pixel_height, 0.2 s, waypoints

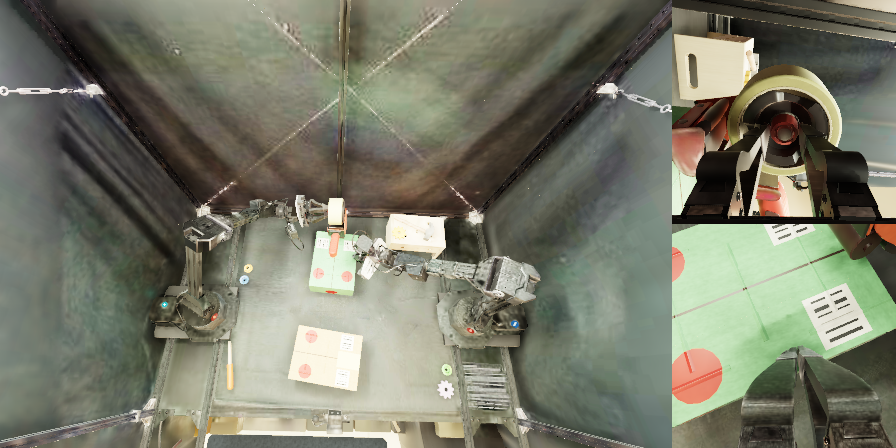R 76 1039 378, -64 69 34, 47 0 88, 0. L -23 945 520, 99 -7 -10, -5 -99 14, 24. Camera 1137, 1 90 44, 100 -1 0

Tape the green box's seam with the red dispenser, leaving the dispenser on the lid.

R355258093498499497500 L328219176501500499476
